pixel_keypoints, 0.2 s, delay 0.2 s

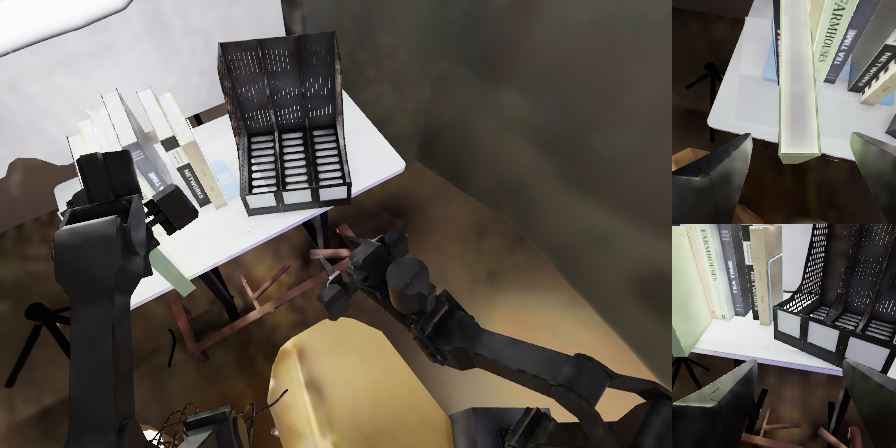R 2 48 704, -66 -48 58, 73 -60 33, 57. L -318 20 627, -42 0 91, 72 -61 33, 64. Camera 798, -2 -49 -87

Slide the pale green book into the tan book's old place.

R550598500486558501515521499 L305533555317518533297539558
